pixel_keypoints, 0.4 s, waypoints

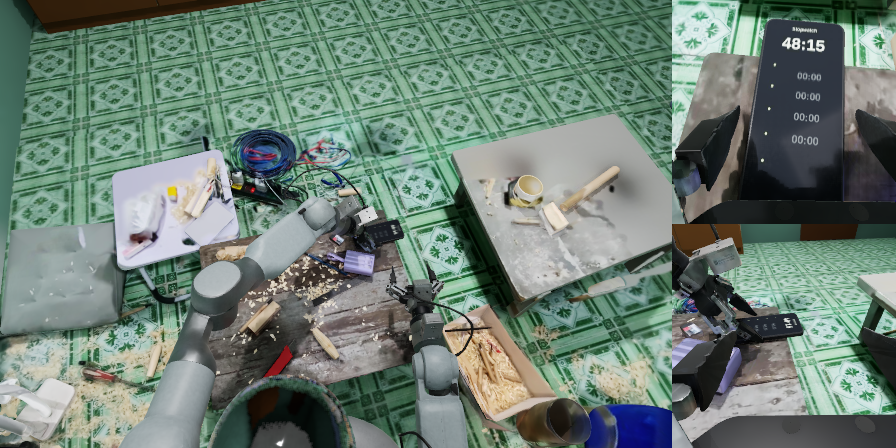R 201 112 1146, -7 -71 70, 100 -6 4, 92. L 126 30 1326, 59 18 79, 34 83 -44, 86. Camera 1183, 1 -48 -88

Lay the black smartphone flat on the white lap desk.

L519504501543526509536504493
